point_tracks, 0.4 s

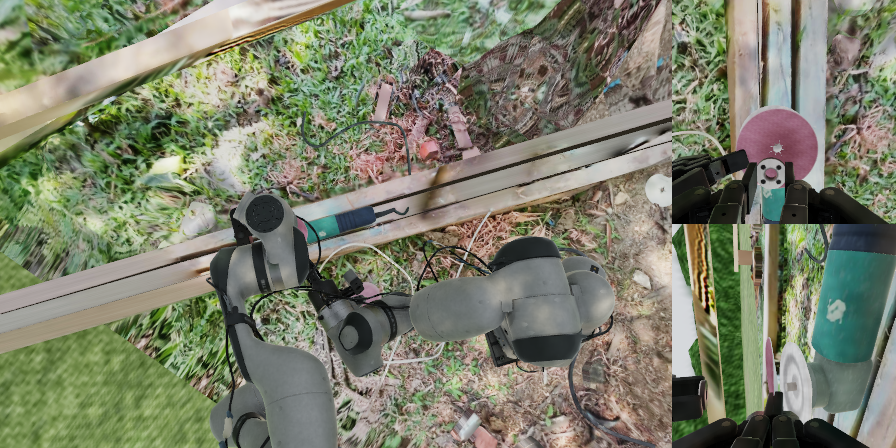R -97 67 1303, -50 -78 38, 15 35 92, 2. L -122 21 1237, 0 11 99, -27 -96 11, 26. Camera 1507, 0 -11 -99
0: (320.9, 288.9, 1.257)
1: (297.1, 248.9, 1.292)
2: (299.0, 251.4, 1.313)
10: (280.3, 227.5, 1.118)
11: (283.4, 223.6, 1.240)
12: (288.2, 241.8, 1.235)

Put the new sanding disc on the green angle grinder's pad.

0: (320.1, 290.2, 1.264)
1: (296.5, 250.5, 1.300)
2: (298.3, 252.9, 1.319)
10: (280.3, 227.5, 1.118)
11: (284.8, 228.7, 1.238)
12: (286.9, 236.6, 1.236)
